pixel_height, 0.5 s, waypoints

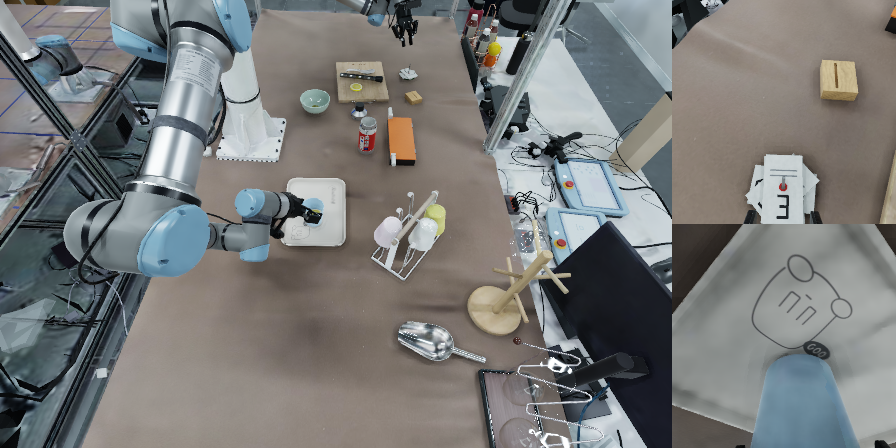R -78 926 722, 49 72 50, -71 0 70, 87. L 351 857 1689, 22 85 -48, -90 -1 -43, 40. Camera 1000, 0 81 58, 100 0 0

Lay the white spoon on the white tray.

R299208127500500500501 L407044144500500500501
